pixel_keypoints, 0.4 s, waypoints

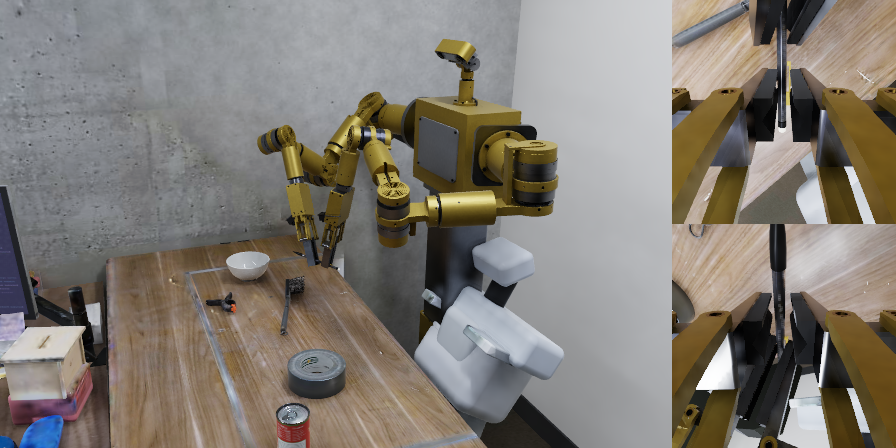R -66 105 1829, 21 97 -8, 32 1 95, 14. L -24 105 1811, -19 89 41, 41 -31 86, 9. Camera 883, 0 -94 -34

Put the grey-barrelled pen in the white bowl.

R469494500476555503478554496 L500499500495551503488559497
